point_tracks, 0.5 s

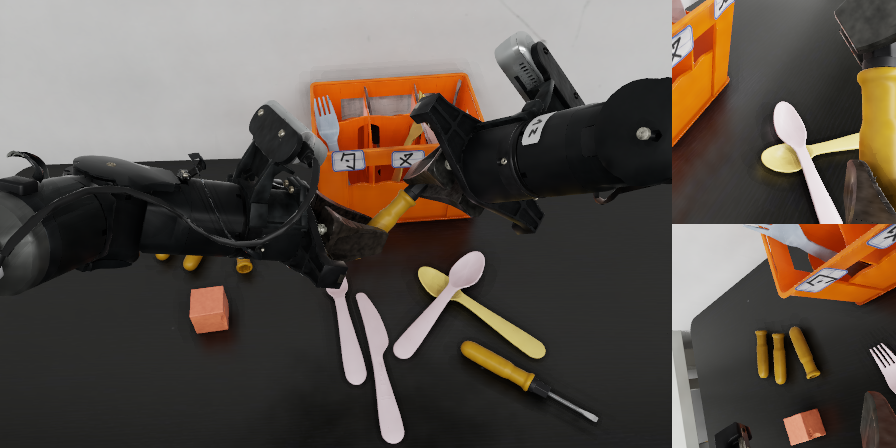R 79 -42 521, -51 4 86, 68 63 38, 11. L 27 8 520, 84 9 53, 42 51 -75, 17. Camera 557, -4 -66 -75
0: (532.5, 158.1, 0.418)
1: (413.6, 165.3, 0.515)
2: (435.6, 188.4, 0.527)
10: (240.9, 220.9, 0.457)
11: (375.7, 244.6, 0.507)
12: (356.8, 223.0, 0.534)

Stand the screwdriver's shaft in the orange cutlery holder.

0: (578.6, 114.3, 0.413)
1: (453.1, 134.8, 0.511)
2: (466.7, 150.1, 0.519)
10: (241.3, 220.7, 0.457)
11: (371.5, 239.2, 0.513)
12: (361.3, 227.5, 0.528)
